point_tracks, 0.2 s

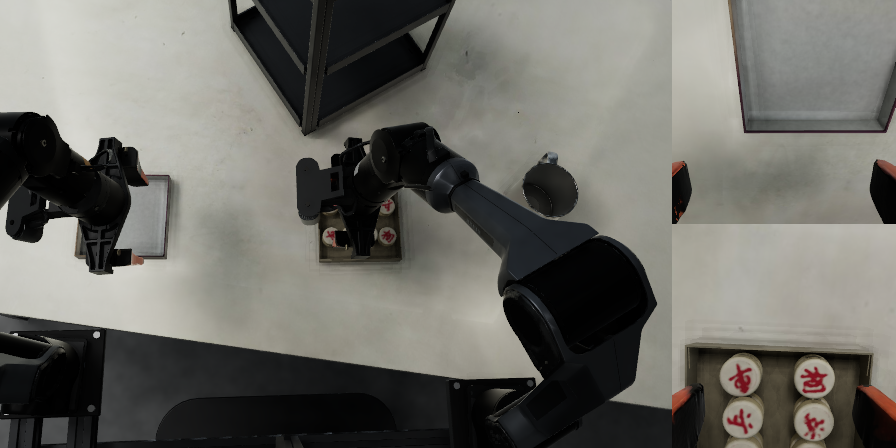R 4 -15 853, -32 29 90, -5 -96 29, 87. L -262 -5 772, 16 26 95, -3 -96 26, 100. Camera 858, 9 -28 -96
0: (369.8, 184.0, 0.745)
1: (340.8, 249.4, 0.838)
2: (337.1, 178.2, 0.868)
10: (81.2, 191.7, 0.658)
11: (136.5, 176.7, 0.788)
12: (130.6, 265.9, 0.756)

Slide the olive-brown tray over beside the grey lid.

0: (369.0, 184.1, 0.745)
1: (340.1, 249.4, 0.838)
2: (336.3, 179.2, 0.868)
10: (82.6, 191.7, 0.658)
11: (137.9, 177.9, 0.789)
12: (132.0, 266.9, 0.755)
